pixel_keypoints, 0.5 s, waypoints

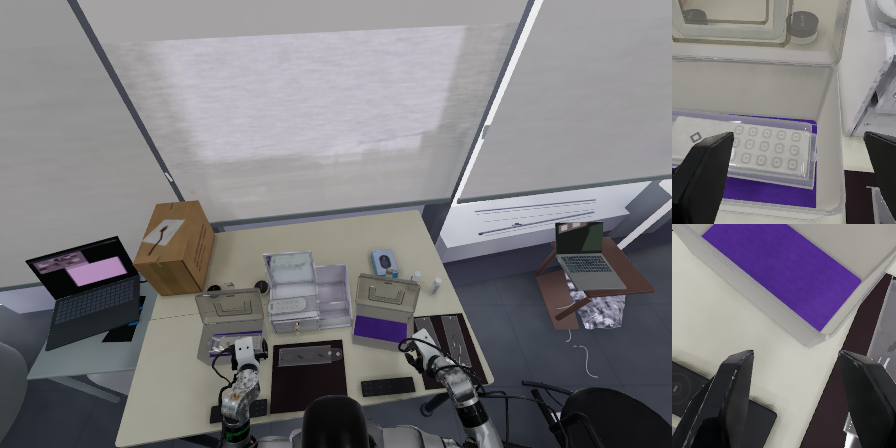R 234 386 915, -32 7 95, 87 -38 32, 45. L -263 372 940, -18 -34 92, 98 -13 14, 69. Camera 1071, 0 -65 -76

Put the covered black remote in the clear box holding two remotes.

R607705511570715482581682506 L409731486445690468415677501
